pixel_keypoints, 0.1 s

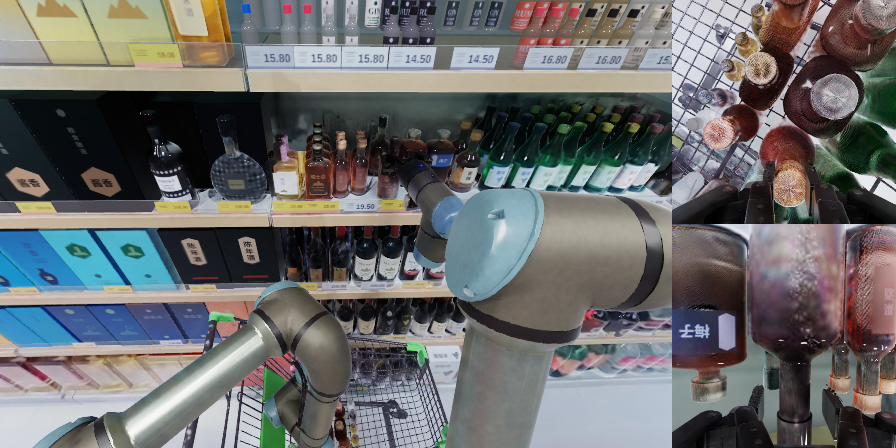R 158 -202 829, -26 -64 72, -97 16 -21, 51. L -61 678 1121, 8 75 66, -82 43 -38, 25. Camera 1871, 1 -75 -66

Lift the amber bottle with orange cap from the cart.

R576426503568390502547394504 L480752500482773504486768496
